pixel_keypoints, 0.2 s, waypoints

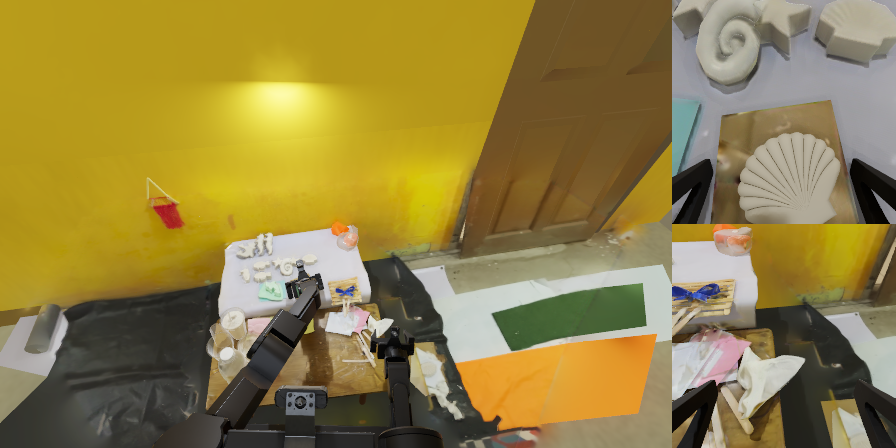R 190 383 1154, 3 -41 91, 100 0 -3, 99. L -137 252 1358, -21 9 97, 94 -24 23, 98. Camera 1204, -1 -71 -71

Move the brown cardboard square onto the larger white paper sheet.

R558701500538661500569662500 L471595503483586504452598502
